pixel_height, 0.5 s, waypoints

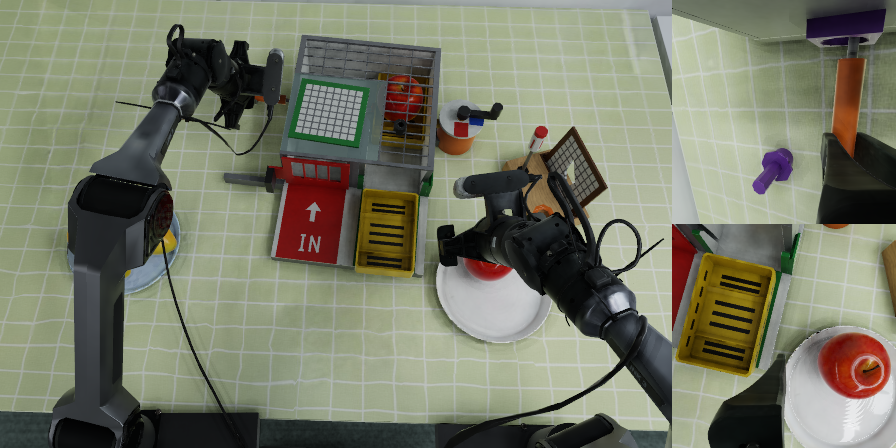R 206 724 280, -4 91 42, 99 -2 13, 97. L -153 807 585, 19 90 39, -13 42 -90, 16. Camera 850, 0 92 38, 100 0 0

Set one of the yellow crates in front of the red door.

R444246118502518499499 L233093043500501498484
